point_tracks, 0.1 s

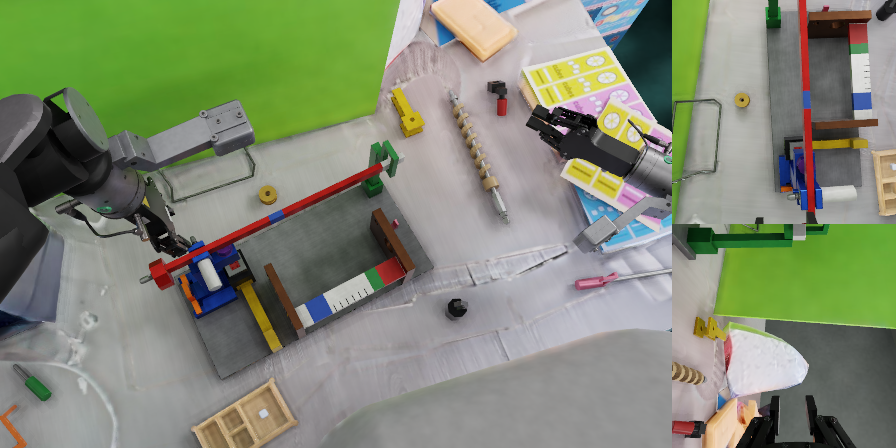R 288 -149 860, -84 -50 21, -3 -35 -94, 23. L -202 4 755, 13 27 95, 44 85 -30, 41. Camera 928, 0 -34 -94
0: (619.3, 159.2, 0.835)
1: (535.2, 126.4, 0.880)
2: (544.0, 110.7, 0.840)
10: (129.7, 197.3, 0.641)
11: (182.4, 248.8, 0.746)
12: (164.6, 206.9, 0.765)

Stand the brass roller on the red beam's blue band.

0: (619.2, 159.0, 0.834)
1: (535.1, 126.3, 0.880)
2: (543.7, 110.9, 0.840)
10: (134.1, 179.7, 0.646)
11: (190.8, 230.7, 0.751)
12: (172.8, 189.4, 0.769)
